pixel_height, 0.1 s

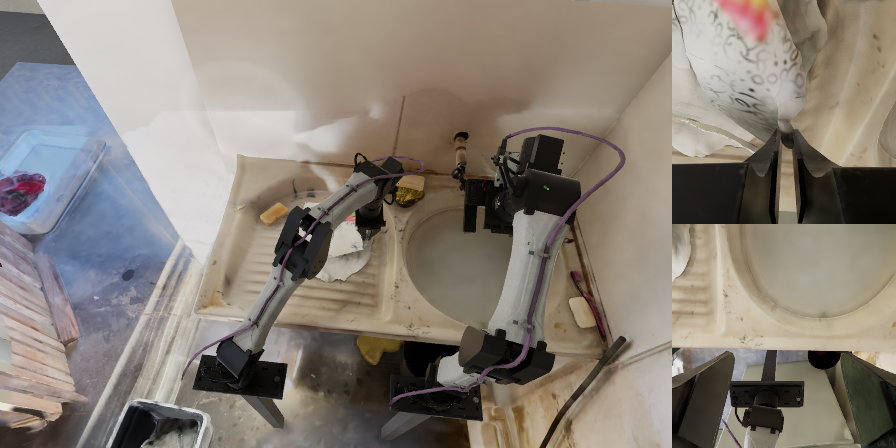R 328 673 430, 6 87 49, 100 -1 -9, 87. L 106 947 581, 0 99 15, 100 0 0, 9. Camera 998, 2 84 55, 100 -2 0

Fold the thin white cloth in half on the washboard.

R489229325 L368243016498496501491
